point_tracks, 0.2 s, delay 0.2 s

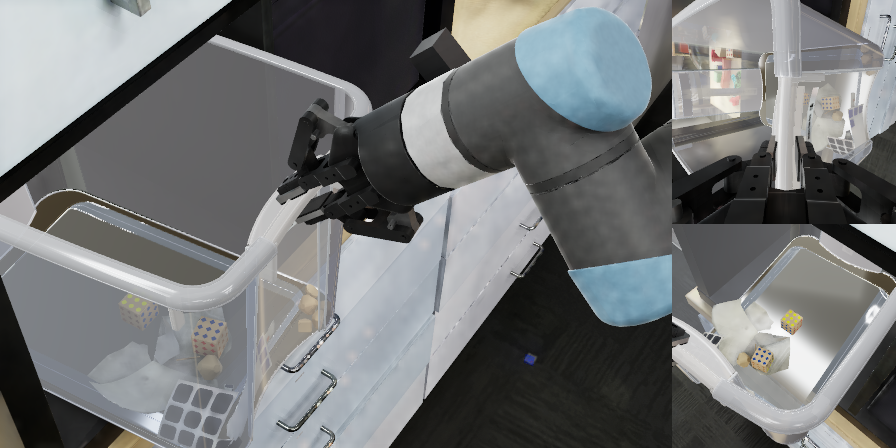R -24 -21 809, -62 25 74, 63 72 29, 15. Camera 855, 0 -69 -73
0: (406.3, 152.5, 0.720)
1: (292.1, 182.3, 0.804)
2: (319.5, 213.5, 0.814)

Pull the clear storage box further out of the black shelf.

0: (423.7, 161.0, 0.714)
1: (312.5, 196.9, 0.800)
2: (328.4, 215.1, 0.806)
